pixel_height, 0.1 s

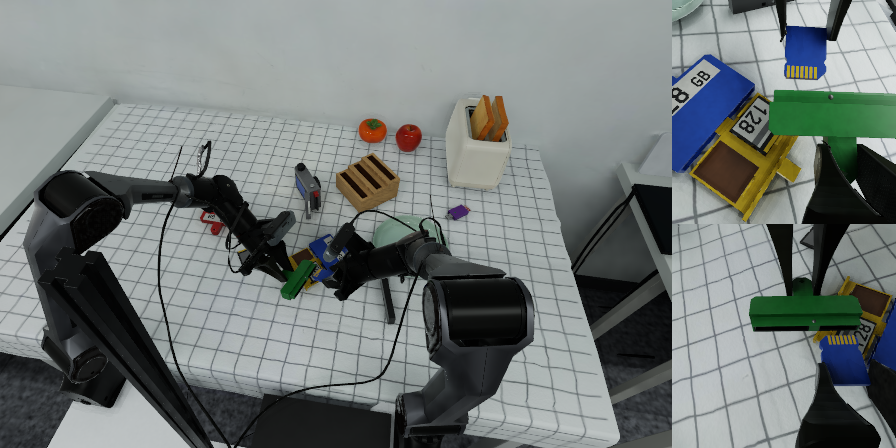R -3 688 408, -65 73 22, 44 13 89, 31. L -107 708 427, 56 72 -40, -43 -15 -89, 20. Camera 766, 0 78 62, 100 -1 0

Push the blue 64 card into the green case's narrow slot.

R331274075500500500469 L284273059500500500480
